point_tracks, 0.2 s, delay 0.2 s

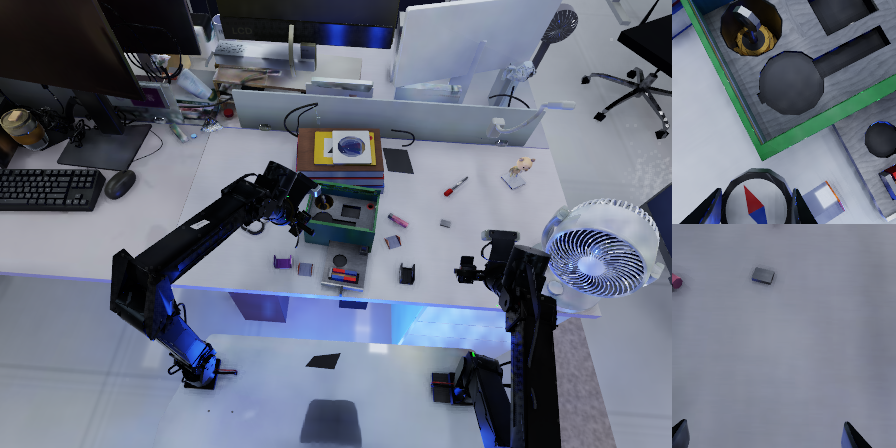R 341 91 859, 3 -23 97, 100 7 -1, 71. L -97 -12 920, 28 14 95, 77 55 -31, 33. Camera 932, 2 -52 -85
0: (504.1, 283.0, 0.742)
1: (463.0, 261.7, 0.860)
2: (502.3, 264.4, 0.859)
10: (276.4, 210.6, 0.806)
11: (305.0, 225.1, 0.912)
12: (289.3, 213.4, 0.928)

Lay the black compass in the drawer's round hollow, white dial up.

0: (504.2, 283.0, 0.742)
1: (463.2, 261.7, 0.860)
2: (502.2, 264.4, 0.859)
10: (297.0, 229.4, 0.806)
11: (321.8, 239.6, 0.914)
12: (308.8, 230.3, 0.926)
